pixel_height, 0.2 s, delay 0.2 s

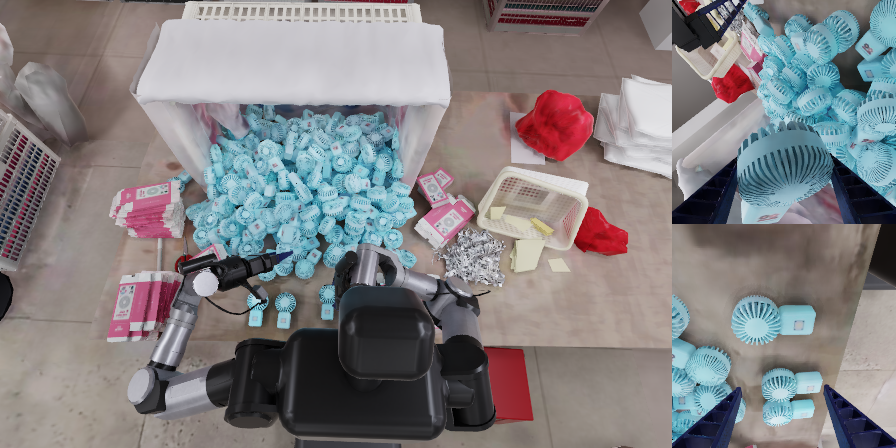R 6 1173 264, -22 97 -4, 1 -4 -100, 69. L -155 1065 372, 75 49 44, -63 74 25, 72. Camera 1348, 1 91 41, 100 -1 0

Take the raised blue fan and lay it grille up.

R332282228486510512501 L297263294507499479459
